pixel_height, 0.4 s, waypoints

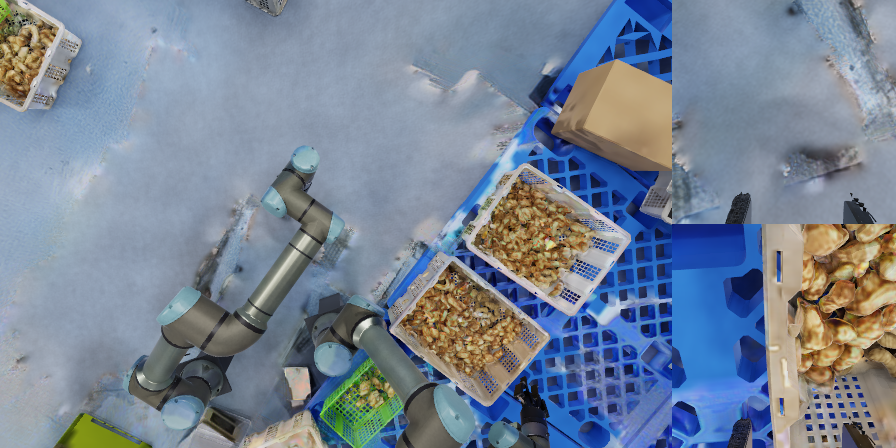R 679 1360 -734, 28 87 41, -77 -5 64, 48. L -125 1403 -100, -20 90 -39, -72 13 68, 49. Camera 1749, 1 99 -13, 100 -1 0

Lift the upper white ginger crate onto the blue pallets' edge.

R528384387500500501501 L292198346500500500499
